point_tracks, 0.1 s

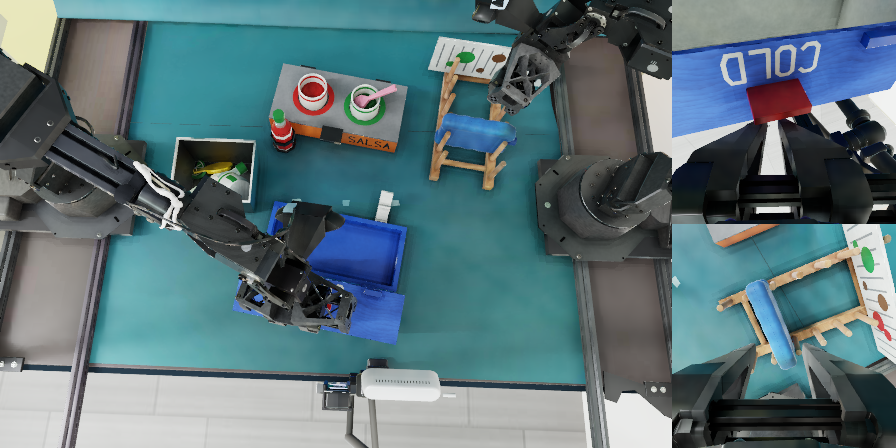R 255 -216 717, -22 12 97, 54 -81 23, 39. L -37 139 664, 21 48 85, 94 15 -31, 7. Camera 836, 1 -26 -96
0: (551.9, 47.2, 0.601)
1: (491.0, 99.6, 0.710)
2: (508.2, 71.5, 0.724)
10: (285.4, 290.4, 0.562)
11: (319.0, 322.3, 0.660)
12: (301.6, 318.4, 0.669)

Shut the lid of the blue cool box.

0: (551.7, 47.1, 0.601)
1: (490.8, 99.7, 0.710)
2: (508.3, 71.3, 0.724)
10: (301.7, 250.0, 0.557)
11: (332.7, 280.9, 0.660)
12: (314.7, 278.1, 0.668)
